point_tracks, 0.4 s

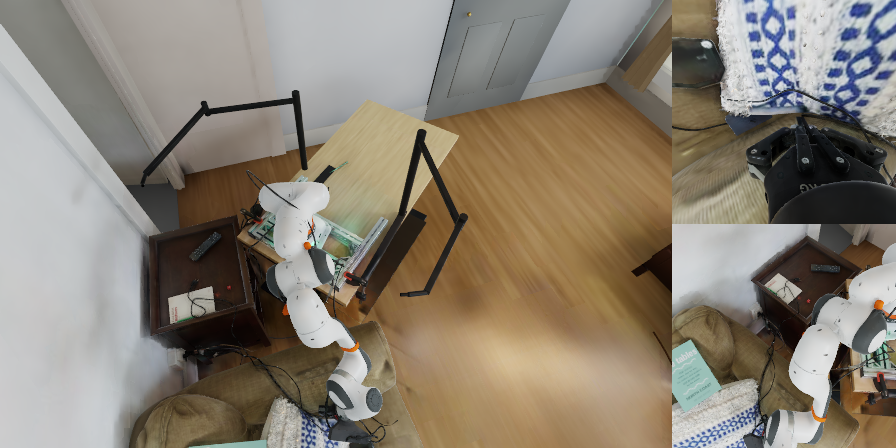R -41 721 1347, -47 51 72, -88 -31 -35, 0. Camera 1640, 0 -56 -83
0: (340.3, 409.9, 1.261)
1: (327.7, 414.4, 1.351)
2: (322.9, 413.7, 1.344)

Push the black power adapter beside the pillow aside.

0: (340.7, 414.7, 1.304)
1: (328.4, 419.0, 1.394)
2: (323.8, 418.5, 1.387)
